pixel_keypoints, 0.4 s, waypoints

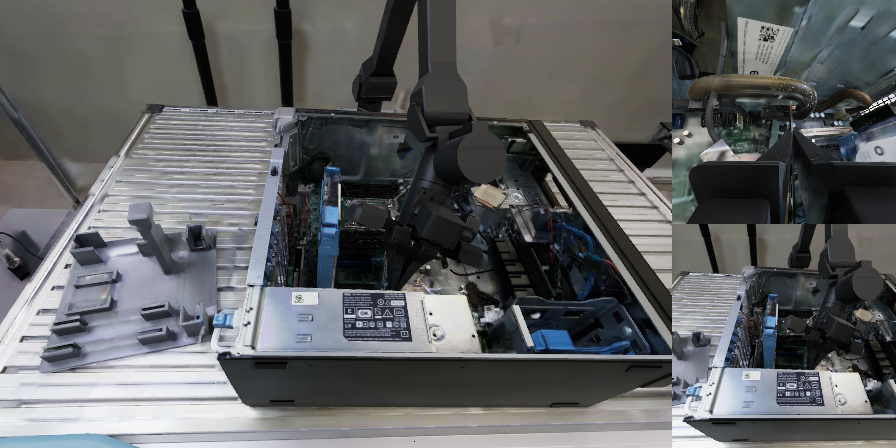R 81 84 463, -35 94 0, -92 -35 -17, 0. Camera 471, 6 -66 -75

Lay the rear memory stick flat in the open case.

R588476512563600511553595513
